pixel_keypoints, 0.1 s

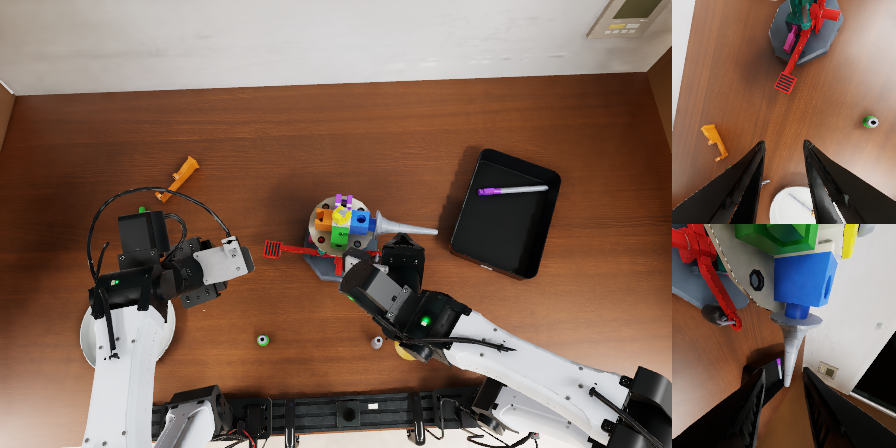R 116 41 776, 12 -55 83, 0 -83 -55, 39. L -206 72 773, 28 -7 96, 34 94 -4, 40. Camera 903, 0 -37 -93

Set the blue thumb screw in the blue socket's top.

R564601485561552489566508483 L315584493358596497342559502
